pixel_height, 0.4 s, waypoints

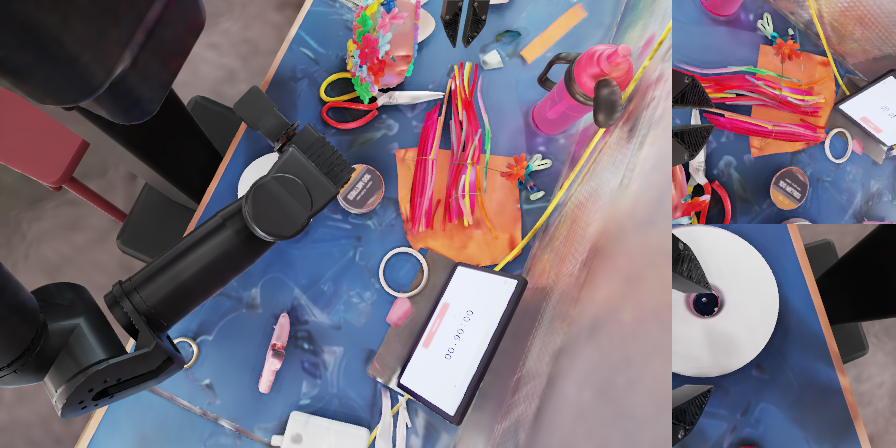R -76 827 241, -20 96 19, 69 0 72, 82. L 195 690 426, 1 82 -57, -100 0 -1, 14. Camera 875, 0 98 18, 100 0 0

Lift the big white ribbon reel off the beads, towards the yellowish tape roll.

R295172048500498501501 L460036185500500500501
